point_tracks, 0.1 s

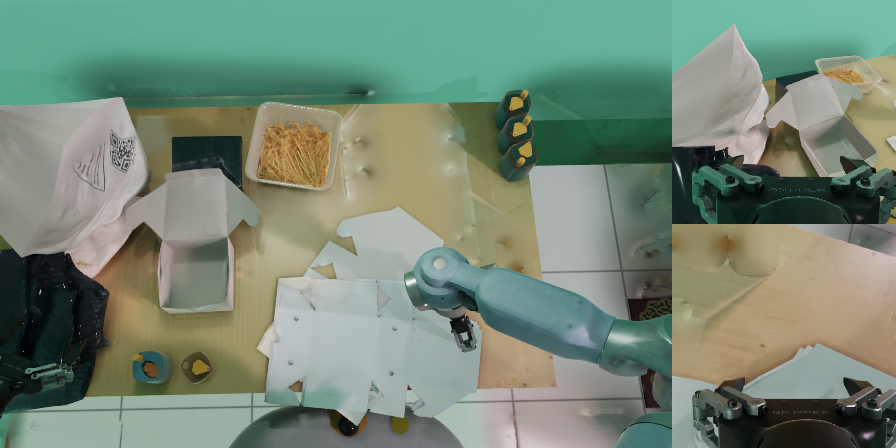R 250 197 1194, 27 38 89, 23 87 -44, 104. L -447 164 950, 26 -55 80, 94 33 -8, 104. Camera 1208, 0 -29 -96
0: (454.6, 306.6, 1.088)
1: (450.1, 293.7, 1.221)
2: (470.0, 351.3, 1.167)
10: (4.4, 383.2, 0.854)
11: (92.3, 339.7, 0.944)
12: (22.8, 313.2, 0.955)

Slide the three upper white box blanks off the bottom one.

0: (454.9, 304.2, 1.087)
1: (450.4, 290.9, 1.220)
2: (470.2, 348.7, 1.167)
